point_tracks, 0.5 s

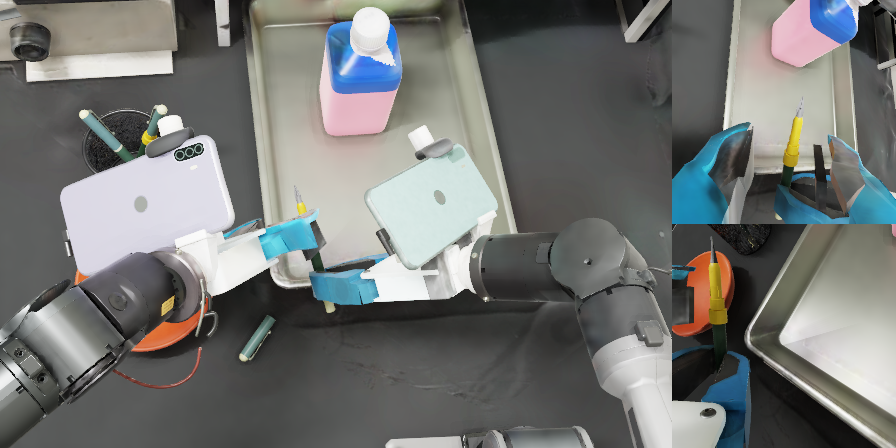R -10 60 789, -70 4 71, 66 -34 67, 9. L -50 7 758, 36 -28 89, 85 -30 -44, 32. Camera 866, 9 -36 -93
0: (414.8, 282.7, 0.703)
1: (316.9, 286.8, 0.779)
2: (335.5, 276.0, 0.799)
10: (227.7, 271.0, 0.652)
11: (307.7, 223.7, 0.747)
12: (265.2, 238.9, 0.770)

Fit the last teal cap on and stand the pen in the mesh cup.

0: (414.9, 283.0, 0.704)
1: (320.0, 285.4, 0.782)
2: (332.7, 277.9, 0.796)
10: (228.7, 283.9, 0.646)
11: (300.3, 231.6, 0.746)
12: (267.9, 266.1, 0.766)
